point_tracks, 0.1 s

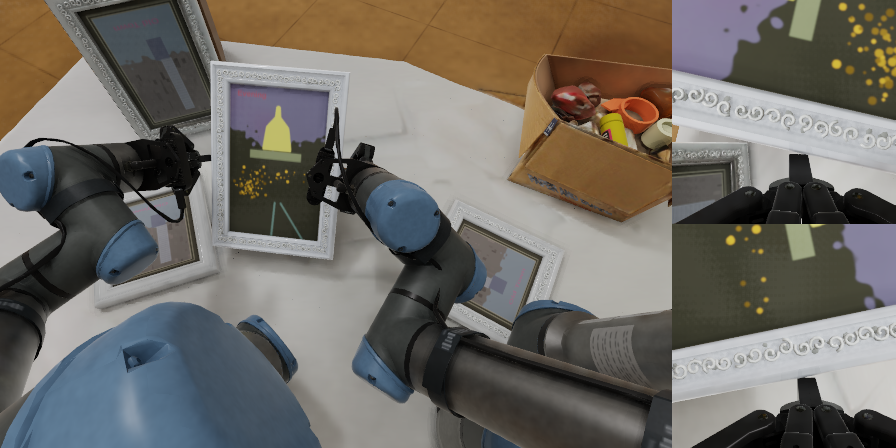R 24 -100 671, -18 -31 93, 27 -93 -25, 0. L -264 -130 688, 34 -25 90, 12 97 23, 0. Camera 745, -1 -43 -91
0: (363.9, 185.1, 0.559)
1: (346.6, 177.6, 0.674)
2: (349.6, 167.7, 0.669)
10: (154.0, 164.6, 0.580)
11: (204.4, 163.8, 0.691)
12: (202.3, 153.5, 0.686)

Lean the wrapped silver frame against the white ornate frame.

0: (354.1, 165.4, 0.570)
1: (332.9, 157.5, 0.680)
2: (334.6, 147.3, 0.674)
10: (142.1, 171.8, 0.570)
11: (190.5, 161.3, 0.679)
12: (186.6, 151.2, 0.673)
